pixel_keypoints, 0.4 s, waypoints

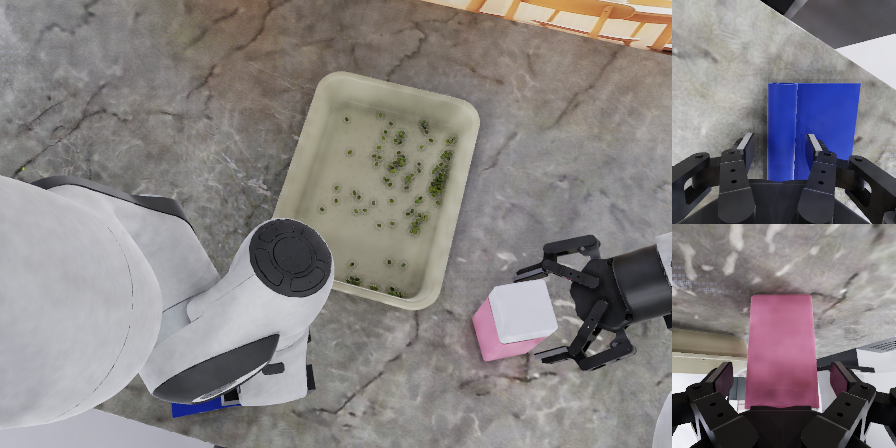R 226 108 814, -83 34 44, 18 91 -37, 85. L -113 157 844, -24 40 88, -96 6 -29, 46. Camera 871, 0 -37 -93

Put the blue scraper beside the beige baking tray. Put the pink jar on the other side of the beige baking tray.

R791597504675579504699708505 L420654500377699499435689501
